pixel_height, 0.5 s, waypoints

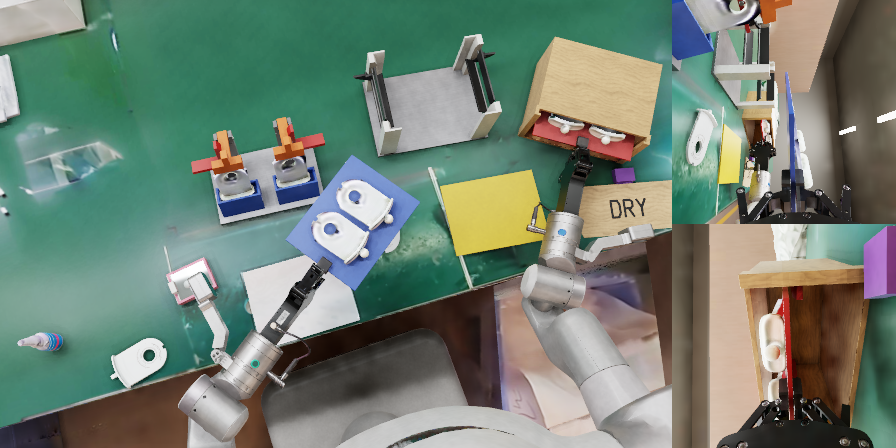R 421 969 374, 28 0 96, 1 100 -1, 4. L -19 885 149, 60 0 80, -1 -100 1, 4. Camera 1036, 0 97 23, 100 0 0

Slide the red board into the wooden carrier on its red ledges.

R584131068500500500496 L323266151500500500496
